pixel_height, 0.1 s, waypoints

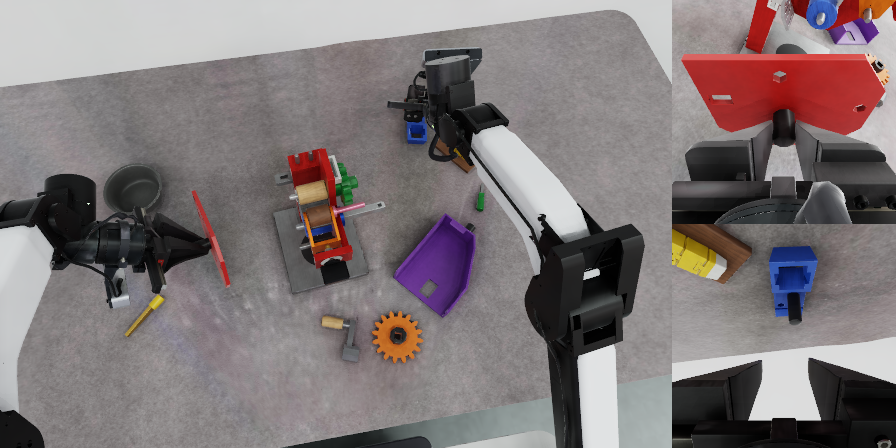R 173 650 518, 1 66 75, -100 -5 6, 38. L -209 633 228, 78 61 17, 45 -35 -82, 18. Camera 748, 0 92 39, 100 0 0

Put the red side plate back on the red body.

R431100098500500501499 L201245121500500496482
